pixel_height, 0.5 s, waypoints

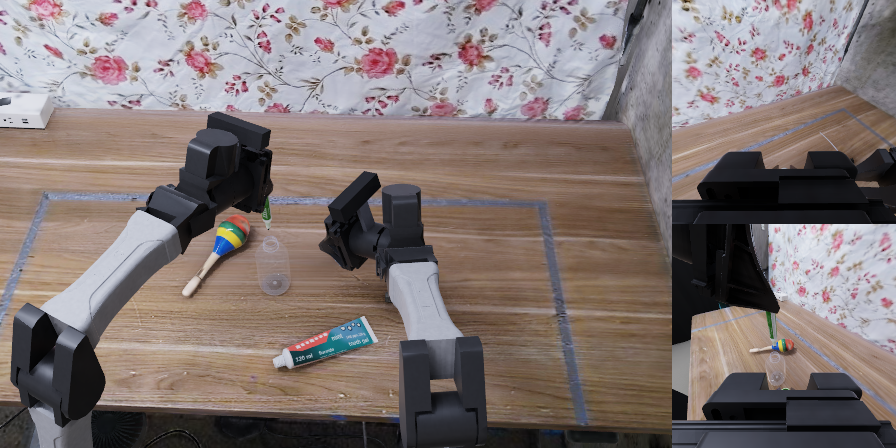R -15 984 762, -73 37 57, 61 0 79, 13. L -120 898 815, 41 43 81, 89 -1 -45, 15. Camera 1166, 0 77 64, 100 0 0

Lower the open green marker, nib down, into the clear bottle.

R326247181500498500487 L263193262499504503485
